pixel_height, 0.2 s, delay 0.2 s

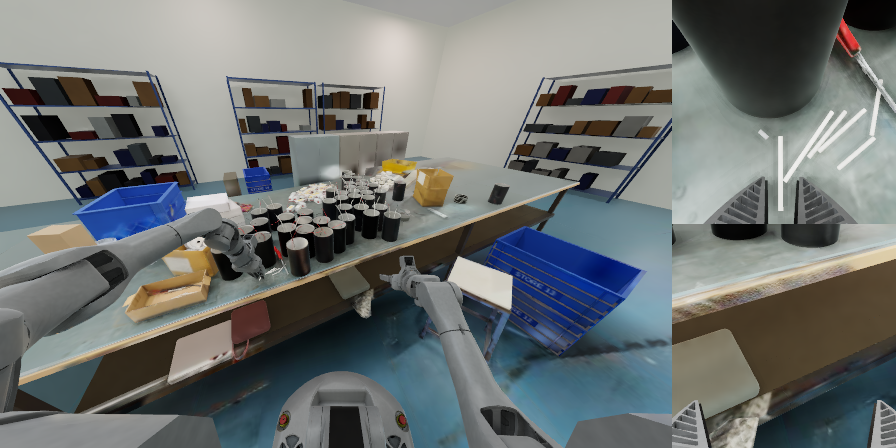R 268 643 625, 3 64 77, 100 -1 -3, 118. L -343 622 610, 2 92 38, 100 0 -4, 20. Base. Camera 640, 0 50 86, 100 0 0

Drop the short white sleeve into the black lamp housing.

R395277000 L260275018501500500494 B500500500
